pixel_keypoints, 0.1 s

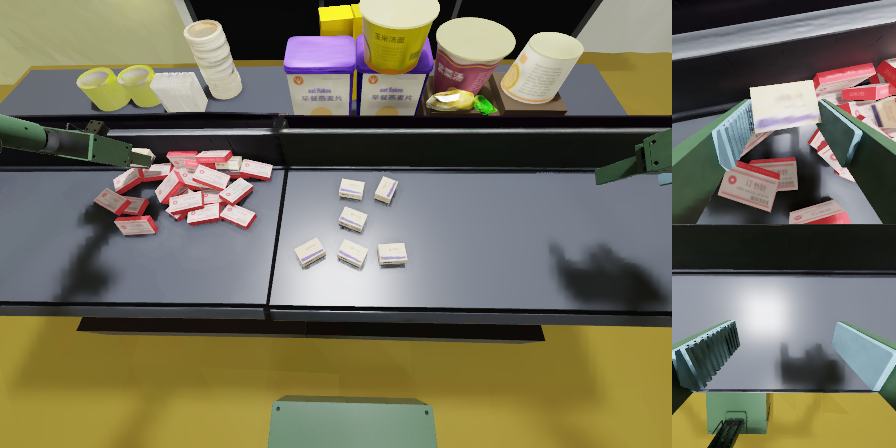R 451 -73 400, 2 11 99, 100 1 -2, 86. L -442 -142 578, 12 -6 99, 98 17 -11, 56. Base. Head 14 41. Camera 520, -2 -46 -89

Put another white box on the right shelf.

R892379500763427500835428500 L221364442303392455273385454 B500500500 E499499
